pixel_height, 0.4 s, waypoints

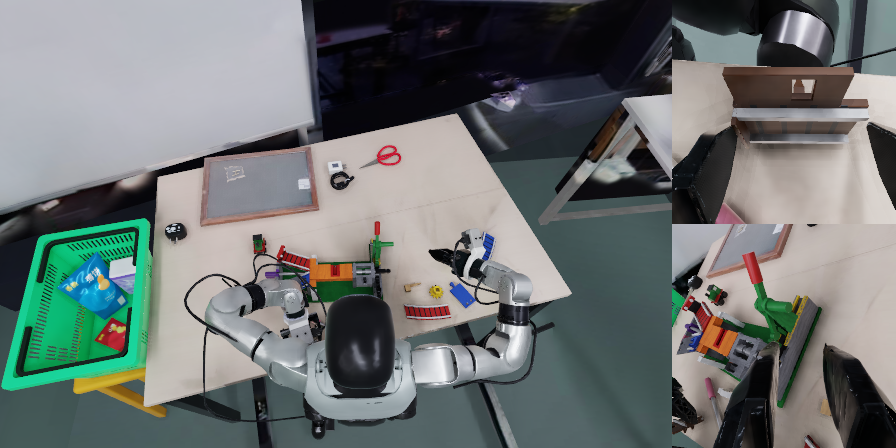R 236 919 456, -68 43 59, 71 58 40, 27. L -108 1069 261, 17 84 -51, -95 -1 -32, 72. Camera 1095, -2 86 51, 100 2 0

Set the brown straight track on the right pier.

R436252176500500500501 L306345027500500499459
